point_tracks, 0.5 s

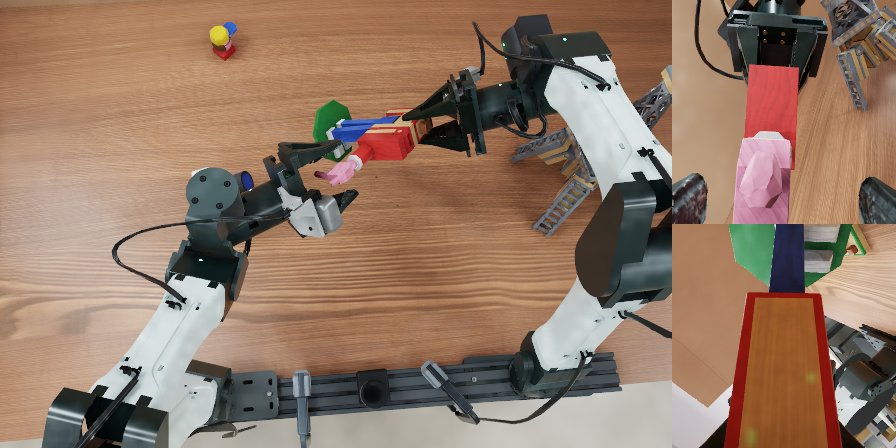R 107 -133 727, -95 21 23, 30 81 51, 31. L 7 -71 703, 87 -44 23, 30 84 45, 63. Camera 883, -1 -31 -95
0: (502.1, 104.9, 0.699)
1: (409.2, 110.7, 0.714)
2: (417.6, 144.0, 0.740)
10: (260.0, 209.2, 0.675)
11: (350.0, 197.5, 0.722)
12: (331.6, 142.5, 0.684)

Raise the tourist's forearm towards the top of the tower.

0: (506.6, 102.3, 0.686)
1: (413.2, 111.7, 0.701)
2: (418.2, 135.2, 0.720)
10: (274.3, 196.5, 0.671)
11: (363.6, 181.6, 0.715)
12: (344.5, 127.2, 0.676)
